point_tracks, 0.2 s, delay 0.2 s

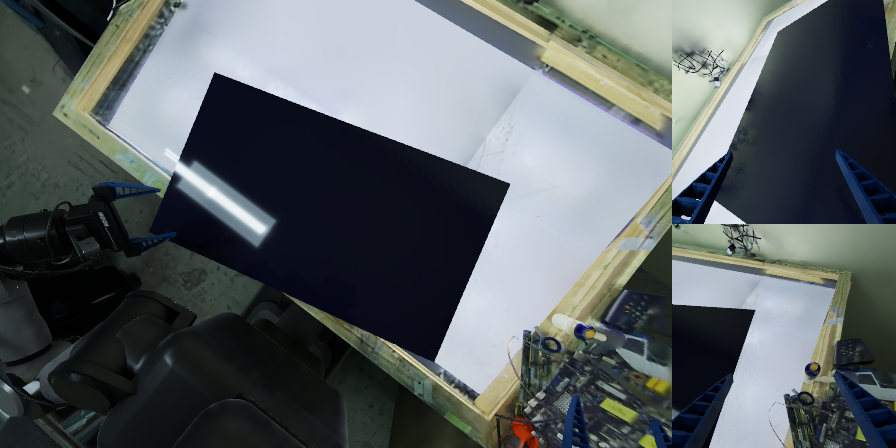R 393 273 412, 26 -77 58, 96 25 -10, 101. L -361 -21 608, 92 -22 33, 0 83 55, 101. Camera 714, -11 -2 -99
0: (646.6, 537.0, 0.342)
1: (571.0, 404.8, 0.418)
2: (661.9, 431.8, 0.406)
10: (92.8, 226.5, 0.568)
11: (170.8, 237.4, 0.642)
12: (151.9, 187.5, 0.575)

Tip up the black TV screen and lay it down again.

10: (100.6, 249.0, 0.593)
11: (175.4, 254.9, 0.664)
12: (153.8, 214.3, 0.582)
